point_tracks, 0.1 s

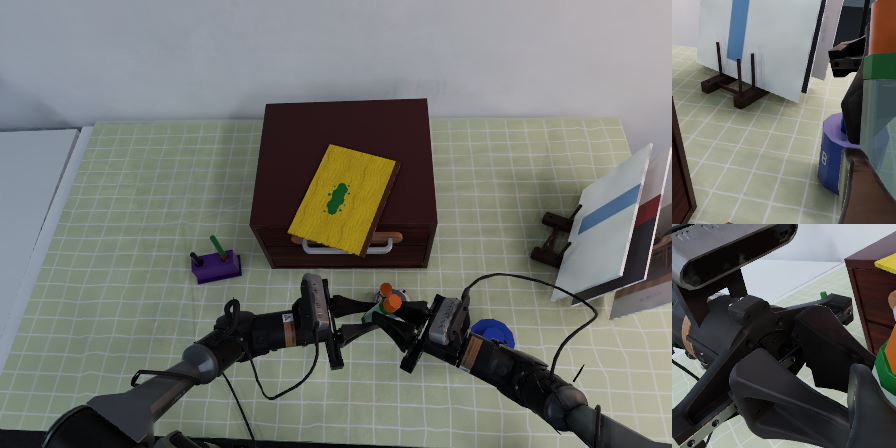R 76 139 735, -86 -35 36, 51 -57 64, 24. L 58 150 752, 98 -11 18, 19 85 -49, 24. Camera 945, -8 -48 -88
0: (455.8, 345.5, 0.691)
1: (377.6, 321.3, 0.721)
2: (389.8, 302.2, 0.749)
10: (298.4, 327.3, 0.731)
11: (374.5, 329.1, 0.741)
12: (368.5, 303.5, 0.763)

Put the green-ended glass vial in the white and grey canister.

0: (455.6, 345.3, 0.691)
1: (380.8, 315.8, 0.729)
2: (386.4, 307.0, 0.741)
10: (298.4, 327.2, 0.730)
11: (376.1, 335.8, 0.736)
12: (367.0, 297.3, 0.768)
